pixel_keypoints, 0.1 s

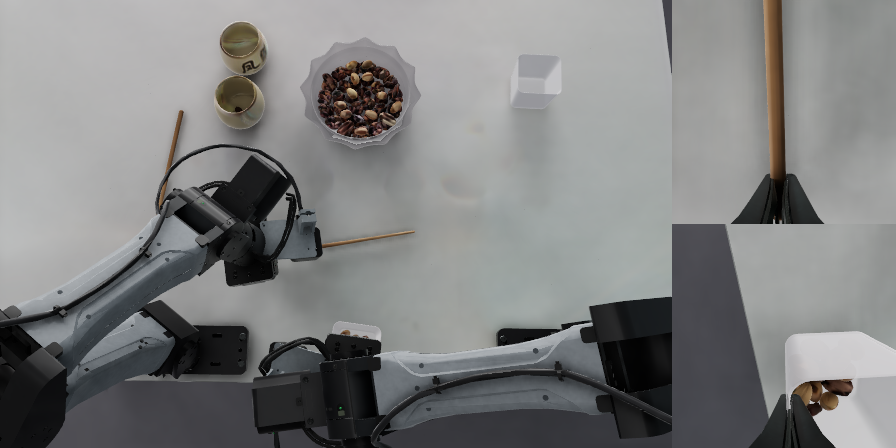R 14 195 766, -2 13 99, 14 -98 13, 2. L -106 45 864, 17 19 97, 15 96 -22, 6. Camera 872, -4 -23 -97

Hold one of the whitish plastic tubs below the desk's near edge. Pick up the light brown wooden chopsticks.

R538703505528704503530683503 L402526508429559507427538506
